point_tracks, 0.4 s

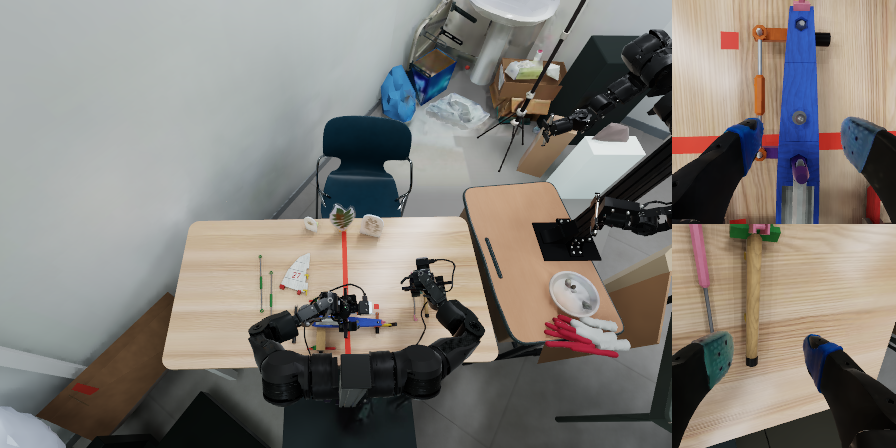R 338 238 1276, 33 33 88, 94 -18 -28, 44. L 73 329 1231, 50 42 76, 0 87 -49, 52. Camera 1329, 1 -50 -87
0: (425.7, 283.8, 1.170)
1: (420.3, 291.0, 1.285)
2: (438.4, 288.6, 1.267)
10: (340.2, 309.8, 1.140)
11: (357.3, 328.5, 1.213)
12: (356.7, 308.0, 1.248)

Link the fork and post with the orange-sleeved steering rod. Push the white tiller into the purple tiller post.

0: (425.1, 280.3, 1.185)
1: (422.2, 289.0, 1.297)
2: (440.3, 287.5, 1.273)
10: (341.8, 310.4, 1.148)
11: (358.5, 329.2, 1.221)
12: (358.1, 308.6, 1.257)
